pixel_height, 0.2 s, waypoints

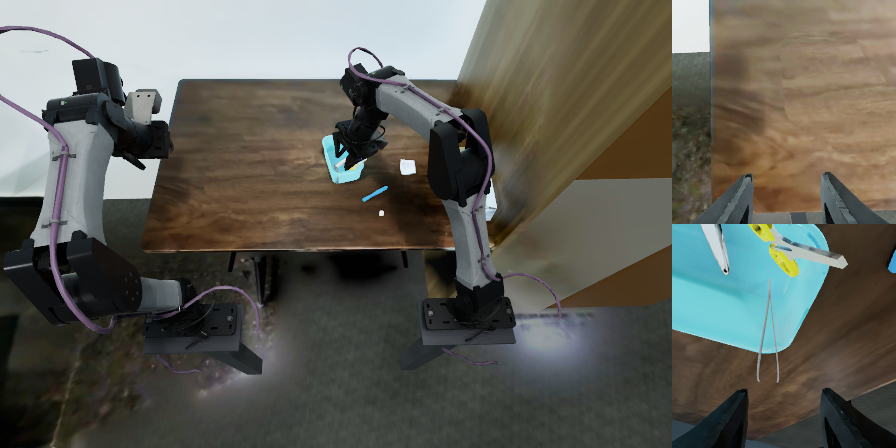R 26 752 574, -36 93 -10, 54 12 -84, 37. L -360 607 496, 1 87 50, 100 -2 1, 34. Camera 867, 1 89 46, 100 -1 0

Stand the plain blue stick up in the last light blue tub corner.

R371155144495497501496 L160147260500500500501
